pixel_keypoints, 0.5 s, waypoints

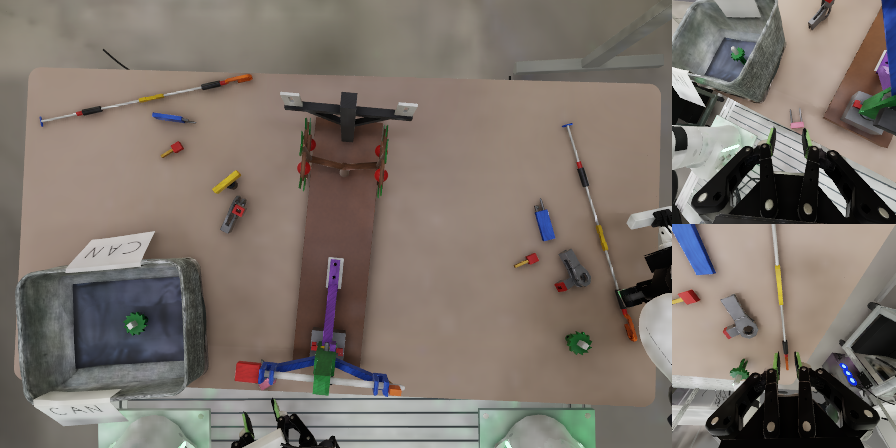R 518 120 780, 9 27 96, 96 -29 -1, 29. L -124 320 762, -33 -47 81, 92 -37 16, 47. Camera 852, -2 -2 -100

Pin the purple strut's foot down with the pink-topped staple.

R842589500784610500814597500 L454871544452767524421794537
